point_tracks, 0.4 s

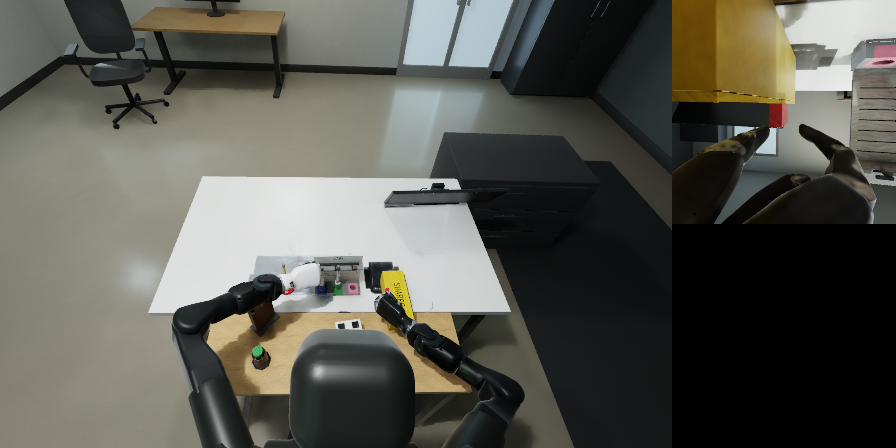R 185 266 1165, 13 -49 86, -99 -11 8, 26, tips 5 98 176, 6 143 192, -8 97 125, -27 96 127, -46 98 126. L -92 175 1131, 0 7 100, 100 6 0, 14, tips 36 102 156, 39 142 165, 39 104 106, 57 107 99, 74 111 95. Camera 1144, 3 -66 -75
0: (387.1, 321.2, 1.061)
1: (393.1, 297.4, 1.163)
2: (380.3, 295.8, 1.167)
3: (0.005, 0.098, 0.176)
4: (0.006, 0.143, 0.192)
5: (-0.008, 0.097, 0.125)
6: (-0.027, 0.096, 0.127)
7: (-0.046, 0.098, 0.126)
10: (307.1, 276.5, 1.011)
11: (314.9, 273.6, 1.131)
12: (305.2, 273.1, 1.131)
13: (0.036, 0.102, 0.156)
14: (0.039, 0.142, 0.165)
15: (0.039, 0.104, 0.106)
16: (0.057, 0.107, 0.099)
17: (0.074, 0.111, 0.095)

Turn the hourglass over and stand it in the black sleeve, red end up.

0: (388.4, 329.8, 1.019)
1: (394.7, 305.6, 1.129)
2: (372.3, 304.5, 1.127)
3: (0.004, 0.089, 0.179)
4: (0.005, 0.158, 0.194)
10: (299.3, 285.3, 0.965)
11: (315.1, 282.7, 1.084)
12: (291.6, 281.6, 1.084)
13: (0.037, 0.089, 0.158)
14: (0.040, 0.162, 0.168)
15: (0.038, 0.104, 0.105)
